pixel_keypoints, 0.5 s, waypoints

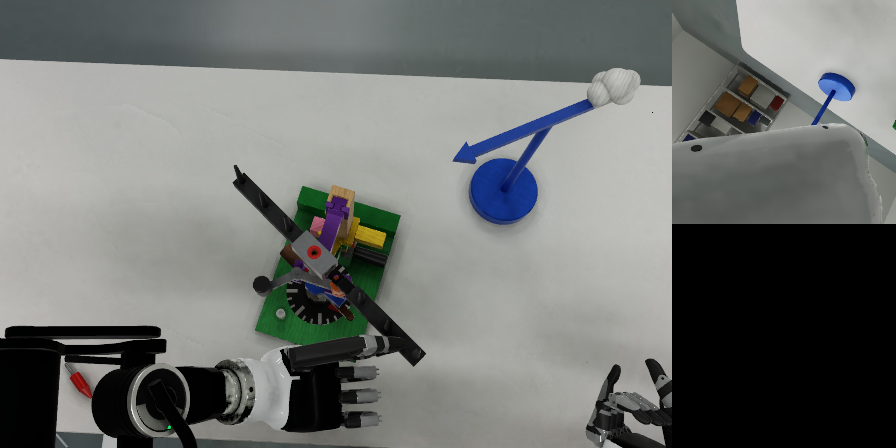R 308 147 719, 16 -70 69, -84 28 47, 26, tips -42 130 183, -42 176 195, -48 131 147, -67 136 137, -87 143 129. L 63 113 660, 92 -39 3, 10 31 95, 11, tips 18 116 195, 17 166 199, 28 130 154, 49 134 148, 71 139 144. Camera 956, 0 -30 -96

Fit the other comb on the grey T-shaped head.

R813868500822705497770719502t500501500i500499500 L443739503558666495558661511t500500500i500500500m500500500
